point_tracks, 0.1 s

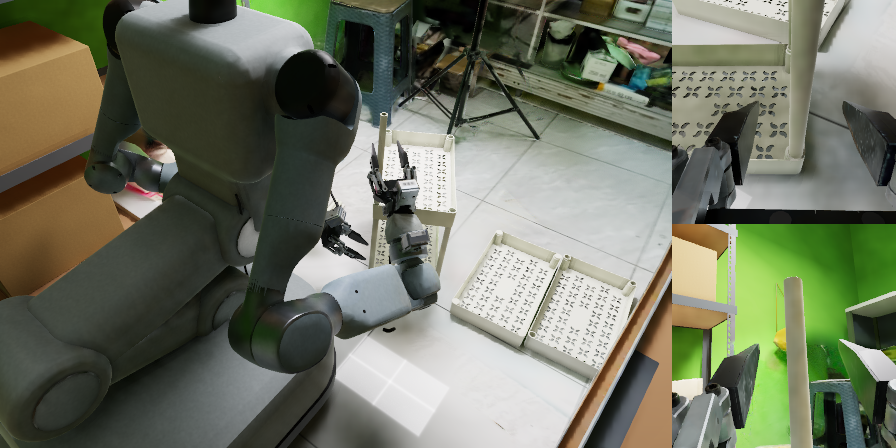R 105 -162 1005, -17 -95 26, 98 -13 15, 53. L 73 69 1262, 85 47 23, -17 66 -73, 54. Camera 1054, 0 -74 -67
0: (397.3, 200.3, 0.975)
1: (369.1, 148.5, 1.000)
2: (402.7, 144.8, 1.011)
10: (324.7, 228.9, 1.234)
11: (361.8, 260.4, 1.235)
12: (365.4, 240.8, 1.289)

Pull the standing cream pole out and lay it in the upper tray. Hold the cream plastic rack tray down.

0: (395.5, 195.1, 0.976)
1: (368.1, 143.4, 1.002)
2: (400.4, 139.9, 1.012)
10: (328.1, 231.5, 1.236)
11: (365.2, 262.4, 1.239)
12: (368.5, 243.6, 1.290)
